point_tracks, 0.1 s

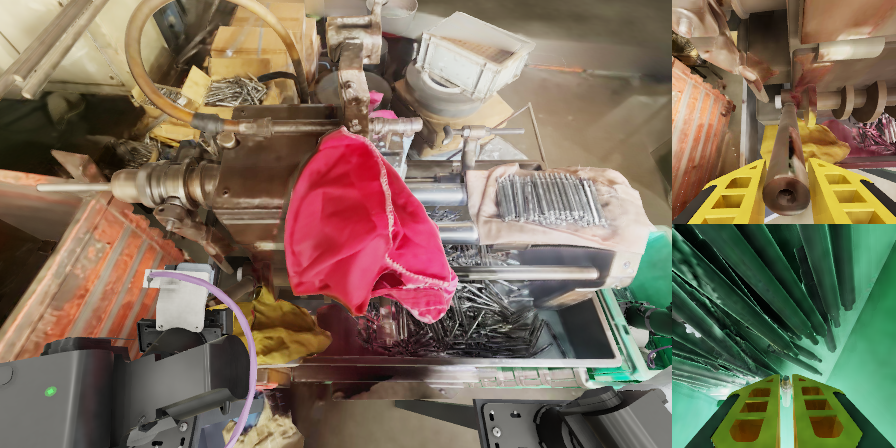R 732 232 841, -4 8 100, -100 -7 -3, 5. L -185 127 452, -2 -23 97, 100 6 3, 26. Camera 539, -1 -48 -88
0: (651.5, 319.3, 0.721)
1: (609.4, 309.5, 0.841)
2: (600.6, 308.9, 0.841)
10: (167.4, 366.8, 0.335)
11: (225.3, 311.5, 0.452)
12: (193.6, 310.0, 0.451)

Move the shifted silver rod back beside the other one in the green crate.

0: (653.9, 318.2, 0.718)
1: (611.0, 308.1, 0.838)
2: (603.8, 307.7, 0.838)
10: (167.4, 366.9, 0.335)
11: (216.4, 311.0, 0.452)
12: (202.6, 310.4, 0.452)
